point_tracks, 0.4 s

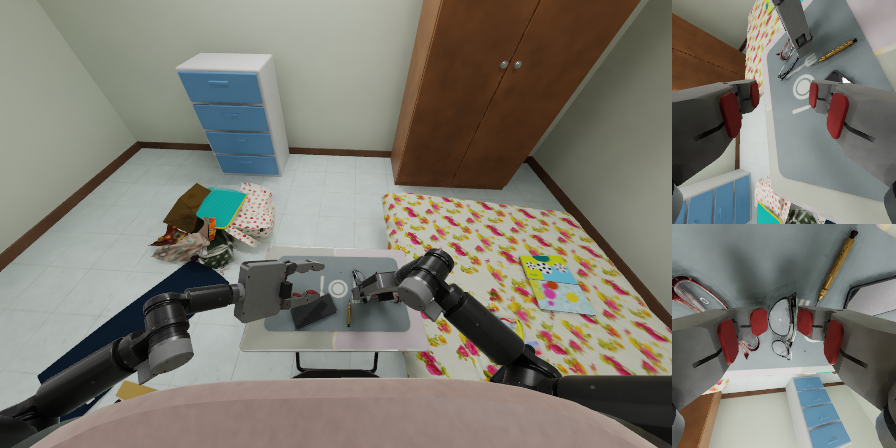R 107 258 838, -26 43 86, -96 1 -30, 30. L -63 185 755, 64 7 76, -18 98 6, 81. Base. Camera 829, 0 -65 -76
0: (379.1, 288.1, 0.735)
1: (371.4, 293.6, 0.846)
2: (358.9, 295.0, 0.831)
10: (287.7, 285.0, 0.663)
11: (314.2, 294.6, 0.758)
12: (319.5, 265.2, 0.751)
base: (0.000, 0.000, 0.000)

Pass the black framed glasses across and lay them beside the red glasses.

0: (378.9, 287.6, 0.734)
1: (371.1, 293.1, 0.845)
2: (358.8, 294.4, 0.831)
10: (287.7, 285.0, 0.663)
11: (314.3, 294.5, 0.758)
12: (319.5, 265.3, 0.751)
